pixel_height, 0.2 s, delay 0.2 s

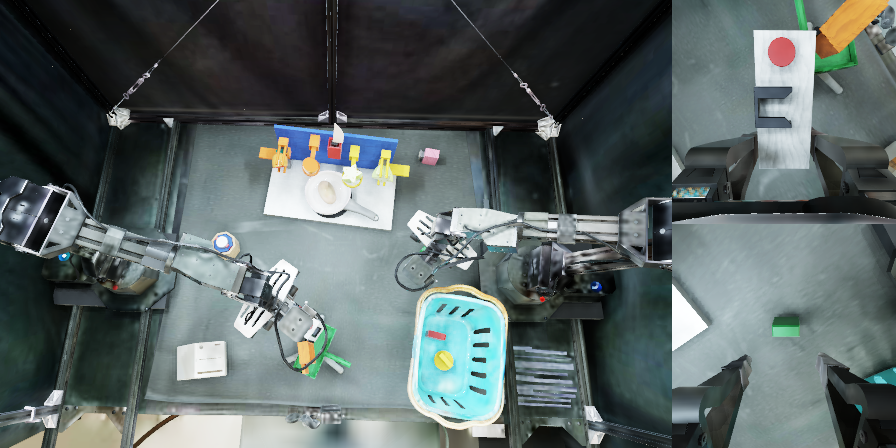R 225 939 238, -3 100 3, 76 4 -65, 54. L -102 882 98, 28 95 -12, -58 7 -81, 40. Camera 1043, 1 95 30, 100 -1 0

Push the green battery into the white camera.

R432247094499501497501 L284307162500500500460
